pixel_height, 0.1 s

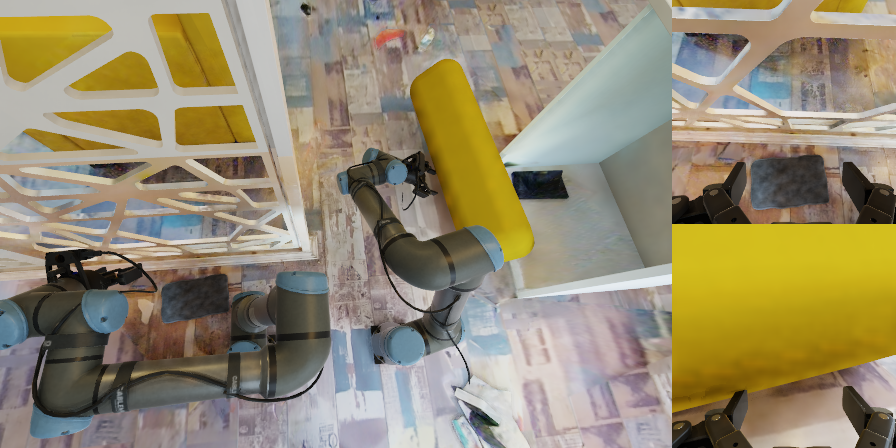R 432 1016 539, 91 39 -11, -11 -1 -99, 87. L -533 790 151, -3 87 49, 99 -3 11, 87. Camera 1217, 3 94 34, 100 -4 0

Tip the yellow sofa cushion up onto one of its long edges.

R440181218501499503501 L124268427500500500501
